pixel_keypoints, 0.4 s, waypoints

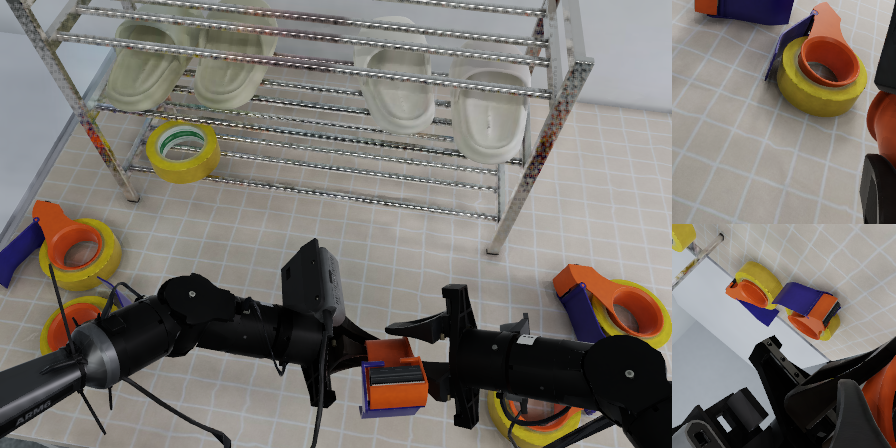R 73 135 573, -78 2 63, 11 99 10, 34. L 41 145 596, 87 27 41, 11 71 -69, 8. Camera 768, 0 -55 -84

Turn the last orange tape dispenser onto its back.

R717708480600645485605723484 L431663503528706505526683496
